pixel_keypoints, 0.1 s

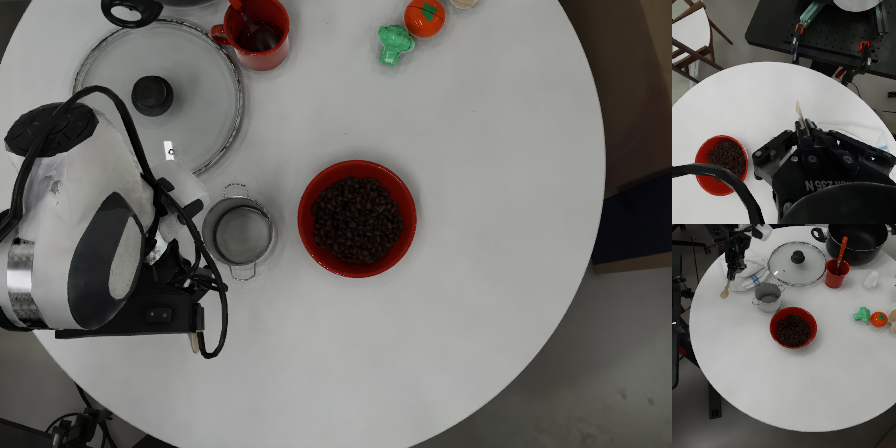R -190 101 819, 10 53 84, -100 5 9, 5. Camera 979, 1 -12 -99

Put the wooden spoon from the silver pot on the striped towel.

R312557552348654524332656523
